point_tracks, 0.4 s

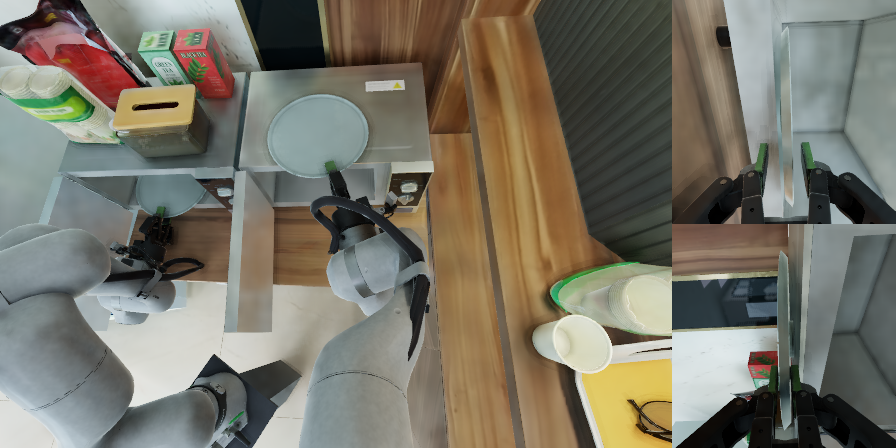R -12 -131 737, -31 -89 33, 7 33 94, 11. L -559 -36 1003, 9 -93 36, -8 -36 -93, 32. Camera 956, -8 -33 -94
0: (347.3, 213.4, 0.697)
1: (330.6, 166.0, 0.722)
2: (331.7, 172.4, 0.751)
10: (153.4, 248.3, 0.961)
11: (159.8, 209.7, 0.979)
12: (169.3, 216.1, 1.028)

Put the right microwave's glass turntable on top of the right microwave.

0: (347.5, 214.3, 0.701)
1: (330.2, 166.0, 0.720)
2: (331.7, 174.6, 0.761)
10: (153.4, 248.2, 0.961)
11: (159.8, 209.7, 0.979)
12: (169.3, 216.1, 1.028)
